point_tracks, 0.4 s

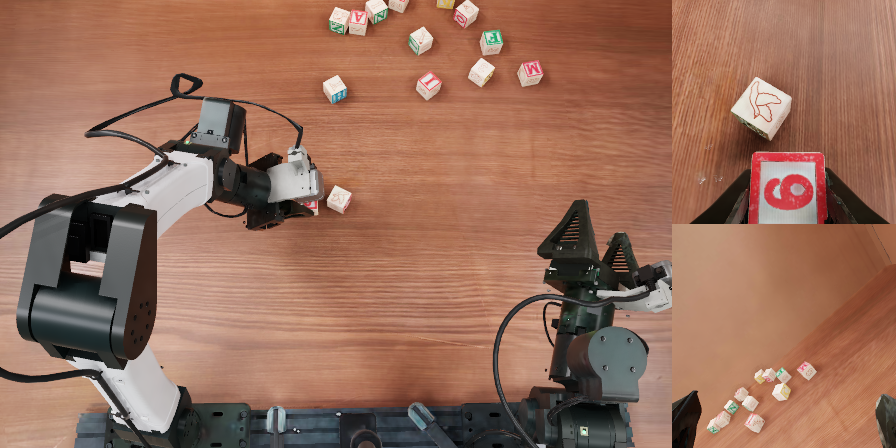R 325 5 695, 29 -91 29, 75 40 52, 91. L -48 -32 875, 70 17 69, 6 95 -30, 29. Camera 876, -1 -31 -95
0: (585.3, 321.9, 0.661)
1: (576.9, 209.0, 0.666)
2: (623.2, 245.0, 0.724)
10: (241.9, 186.1, 0.791)
11: (305.8, 218.4, 0.867)
12: (304.3, 188.5, 0.882)

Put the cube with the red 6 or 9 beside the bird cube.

10: (246.8, 196.8, 0.815)
11: (309.1, 225.7, 0.890)
12: (308.3, 203.2, 0.903)
